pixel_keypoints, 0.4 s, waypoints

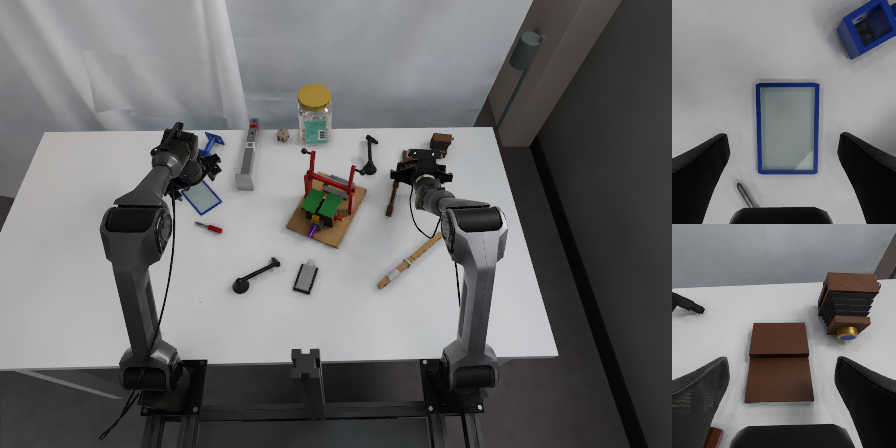R 229 -163 1146, 3 -48 88, 100 6 0, 83. L -376 -102 1082, -18 32 93, 75 -57 34, 92. Camera 951, 1 -50 -87

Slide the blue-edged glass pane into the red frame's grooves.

R587437505559410504599412503 L353412500378425501340461499
